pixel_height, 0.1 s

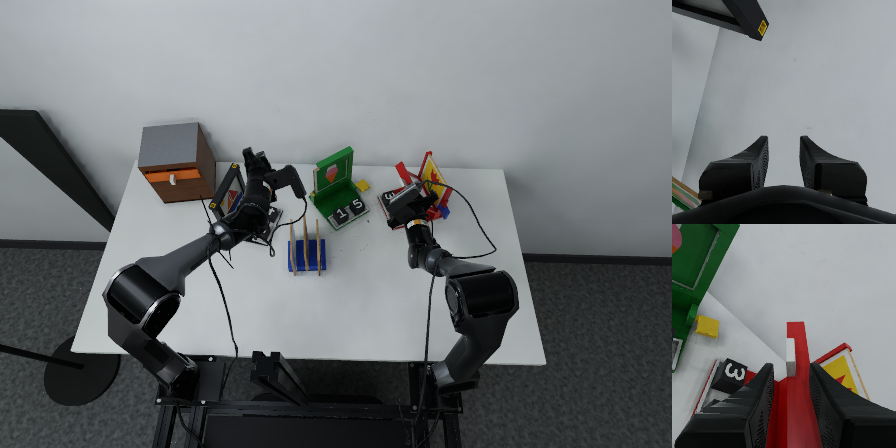R 197 847 549, -5 29 95, 71 -66 24, 28. L -170 754 576, -7 39 92, -32 -88 35, 26. Camera 1001, 1 88 47, 100 -1 0

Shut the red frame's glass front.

R405190158502498500501 L263161247500500500501
